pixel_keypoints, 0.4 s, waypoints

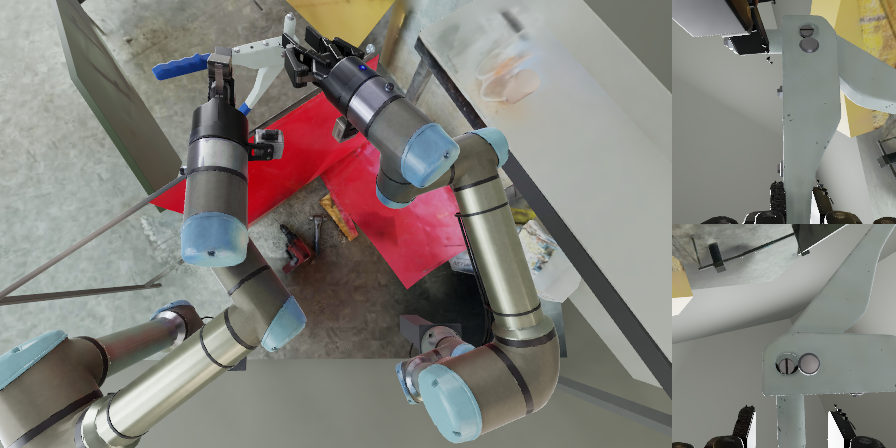R -61 -306 469, -62 -73 30, -76 47 -44, 44. L -177 -258 447, -9 -94 33, -28 35 90, 16. Camera 1568, 2 -15 -99

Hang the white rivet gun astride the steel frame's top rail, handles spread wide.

R514295490482227488453236492 L386350500390266484388250517
